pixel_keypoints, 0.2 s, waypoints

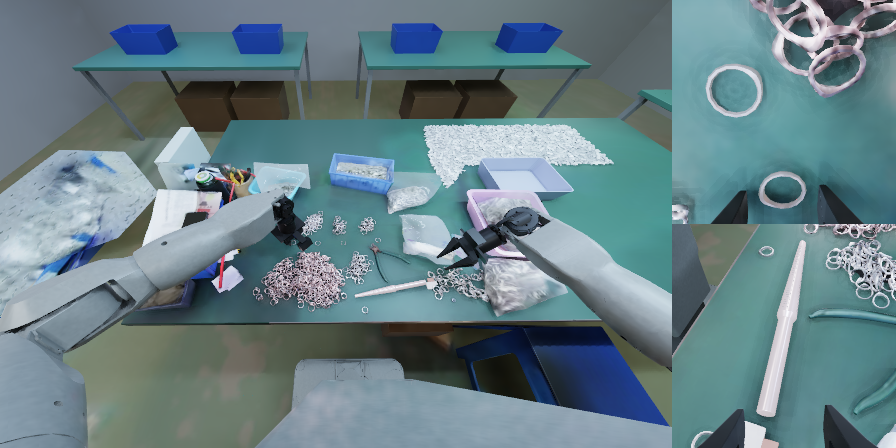R 319 111 596, -78 55 30, -34 -77 54, 36. L -163 61 756, -1 57 82, -70 59 -41, 31. Base. Camera 671, 0 -57 -82

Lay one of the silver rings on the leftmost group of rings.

R648524501615571495601543504 L450498505452530508461520502 B500500500
